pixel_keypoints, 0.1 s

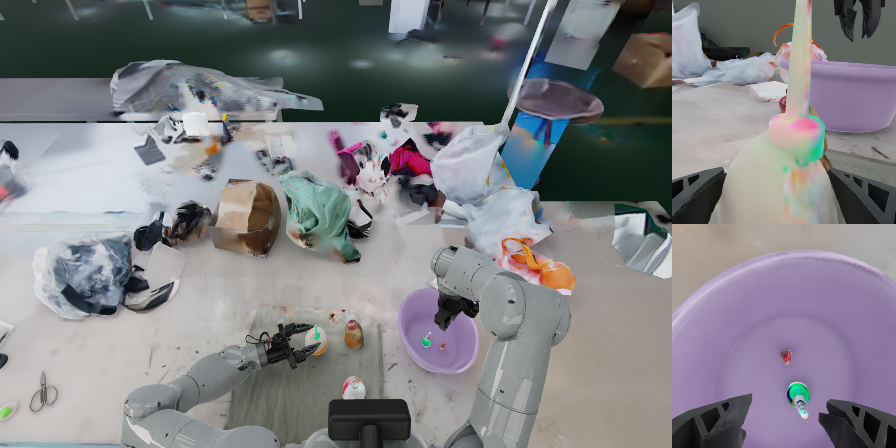R 342 299 1062, 16 76 63, -70 54 -48, 44. L -72 365 1126, 92 -22 33, 39 68 -62, 56. Camera 1174, 0 -67 -74

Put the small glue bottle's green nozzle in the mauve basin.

R613608500617634502604658498 L449700501488694502485679480
